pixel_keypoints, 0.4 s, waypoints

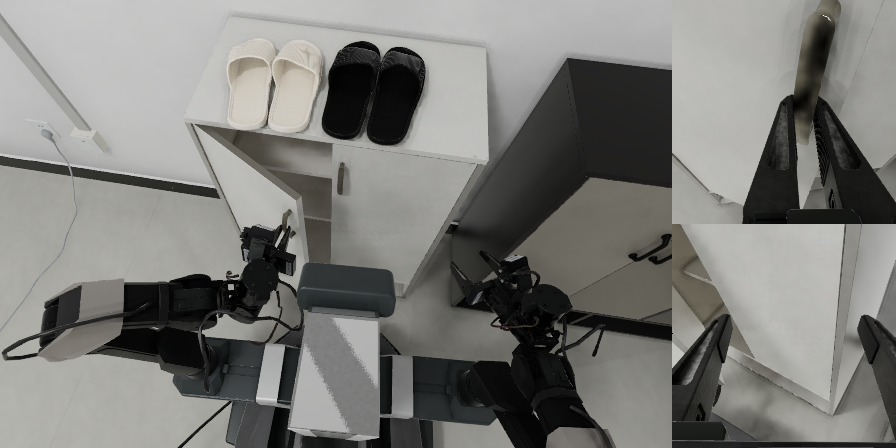R 275 76 794, -42 -67 62, 90 -27 33, 76. L -104 13 775, 29 -70 65, 95 27 -13, 12. Camera 576, 2 -46 -89

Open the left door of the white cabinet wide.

R636563505578520511606500507 L369611468415545468403537469
